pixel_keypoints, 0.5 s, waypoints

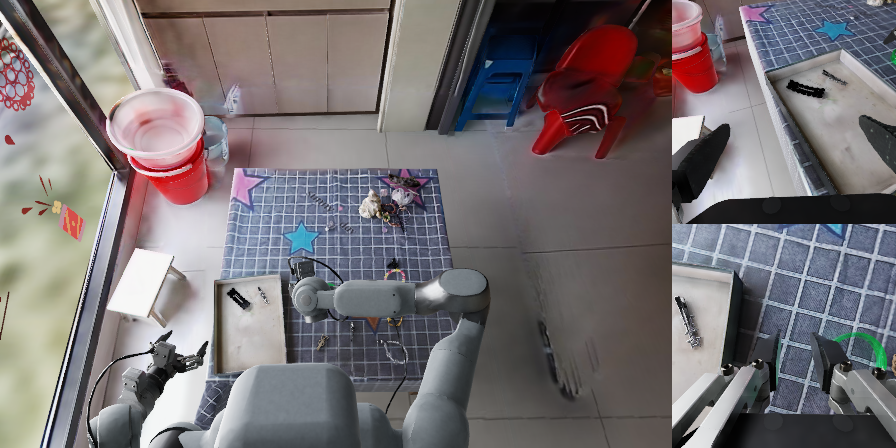R -102 192 1293, -12 8 99, 97 -21 14, 28. L -395 304 1124, 21 -40 89, 97 23 -13, 100. Camera 1291, 2 -50 -87

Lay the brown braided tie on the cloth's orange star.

R522601514512591517530595510
